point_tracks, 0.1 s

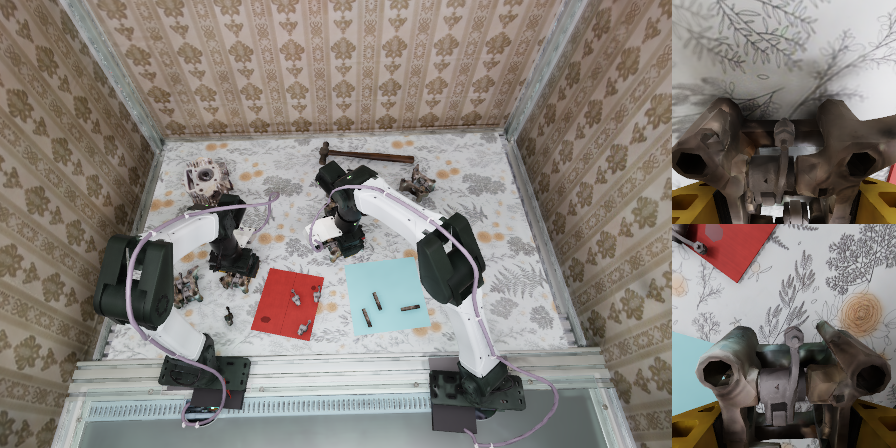R 10 43 971, -16 52 84, -45 -79 41, 53. L -252 123 1000, 2 55 83, 98 16 -14, 53. Camera 946, -3 -52 -85
0: (349.0, 215.3, 0.871)
1: (346.5, 253.3, 0.956)
2: (333.4, 229.6, 0.986)
10: (226.6, 248.6, 0.900)
11: (252.1, 274.2, 0.995)
12: (225.4, 269.1, 1.005)

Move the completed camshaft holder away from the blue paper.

0: (331.0, 212.7, 0.873)
1: (329.1, 246.7, 0.962)
2: (321.1, 238.1, 0.975)
10: (227.6, 249.0, 0.901)
11: (246.1, 272.2, 1.000)
12: (234.1, 270.2, 1.004)
